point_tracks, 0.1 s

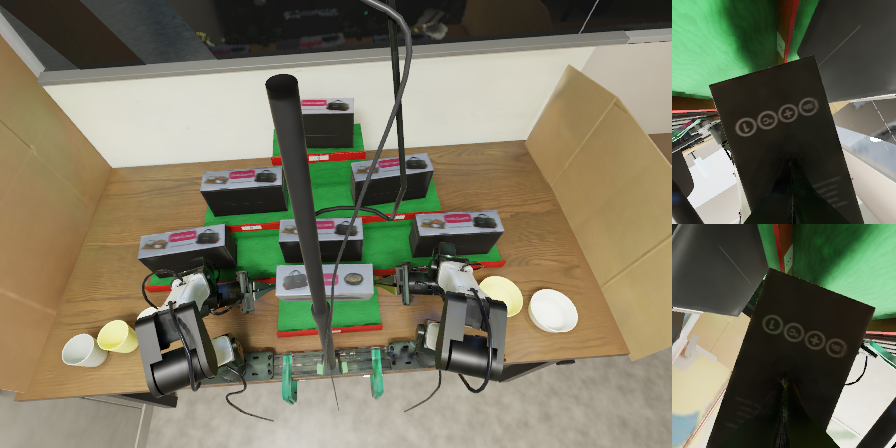R 105 154 898, -93 4 37, 5 100 0, 0. L -160 163 898, 91 -9 41, -12 -99 4, 0. Camera 972, -3 -54 -84
0: (422.8, 283.8, 0.853)
1: (375.8, 278.9, 0.898)
2: (376.1, 286.5, 0.898)
10: (227.2, 294.2, 0.848)
11: (274.4, 282.5, 0.898)
12: (275.2, 290.1, 0.897)

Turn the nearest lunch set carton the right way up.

0: (421.7, 284.3, 0.849)
1: (373.8, 277.8, 0.883)
2: (373.8, 285.6, 0.884)
10: (229.1, 296.0, 0.845)
11: (276.7, 282.7, 0.886)
12: (277.9, 290.5, 0.885)
